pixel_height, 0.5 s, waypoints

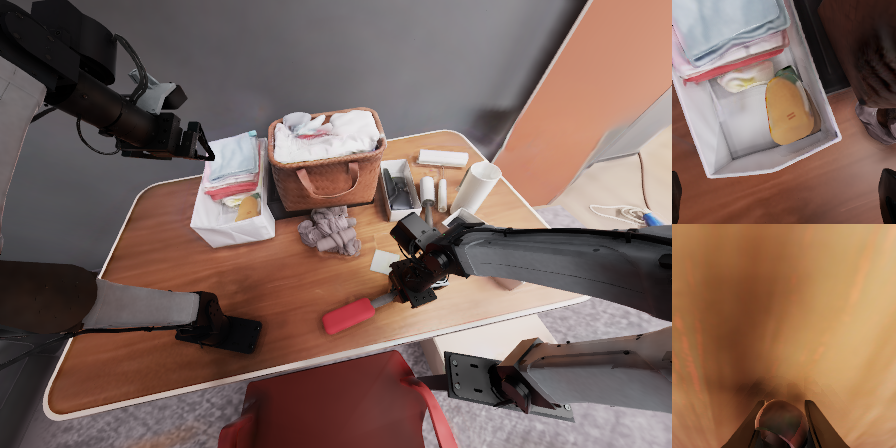R 101 559 178, -33 94 -5, 35 7 -94, 19. L -327 260 380, 7 89 46, 99 0 -15, 98. Camera 579, -7 81 58, 100 8 0

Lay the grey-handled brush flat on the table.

R396296019498500500481 L187154318
